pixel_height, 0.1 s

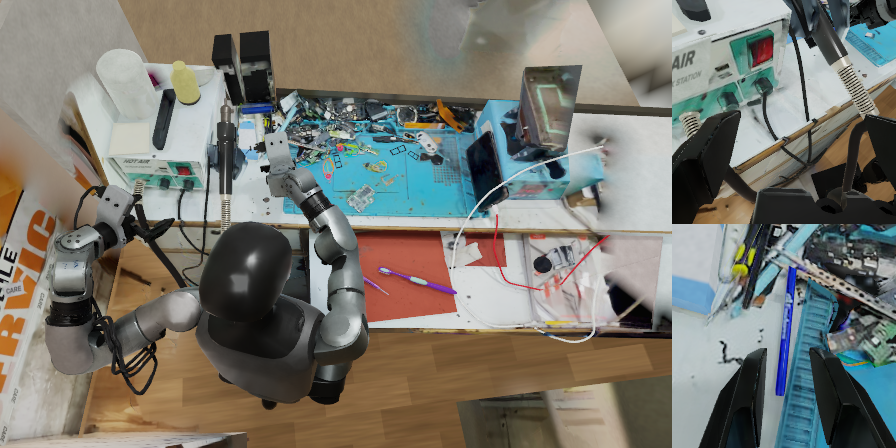R -124 950 488, -10 75 65, 99 -1 17, 26. L -360 815 316, 46 59 66, 83 -1 -56, 82. Camera 1021, 0 94 33, 100 0 0

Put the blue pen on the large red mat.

R281158074504503497501 L154210206
